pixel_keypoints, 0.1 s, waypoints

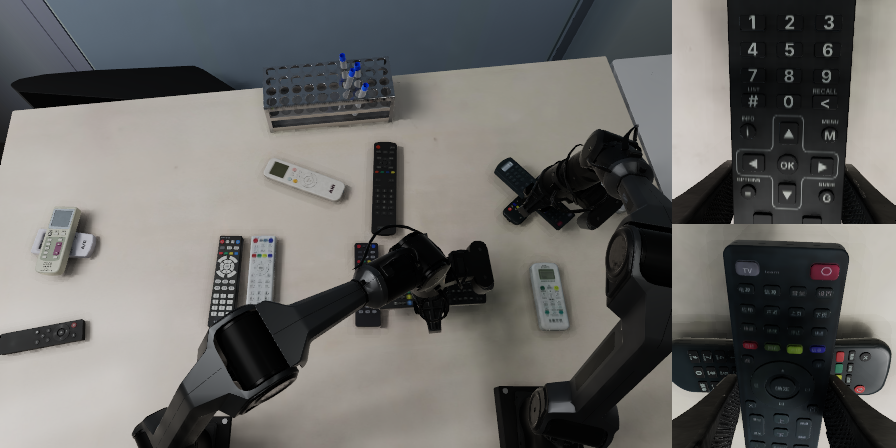R 390 -57 919, -2 19 98, -78 62 -13, 45. L 164 122 848, 19 40 90, 5 91 -41, 48. Camera 886, -4 -40 -92

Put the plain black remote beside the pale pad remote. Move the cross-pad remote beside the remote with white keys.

R691445470662457474656493469 L513561501529607509519568499
